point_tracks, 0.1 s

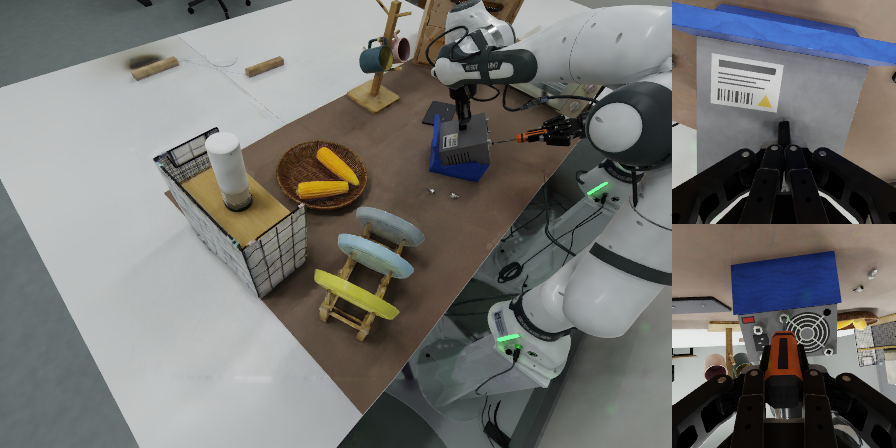R 605 -272 937, -85 8 51, -30 73 -62, 25. L 406 -312 974, 30 60 74, 8 -79 60, 0. Camera 743, 8 -55 -83
0: (581.9, 126.3, 0.875)
1: (531.7, 131.9, 0.950)
2: (533.1, 139.9, 0.923)
10: (463.0, 92.0, 0.885)
11: (462.2, 124.6, 0.980)
12: (463.3, 128.3, 0.968)

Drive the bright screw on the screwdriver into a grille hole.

0: (580.6, 125.8, 0.879)
1: (531.2, 135.0, 0.946)
2: (531.8, 135.9, 0.930)
10: (464.2, 94.4, 0.890)
11: (464.0, 127.1, 0.983)
12: (465.1, 130.8, 0.971)
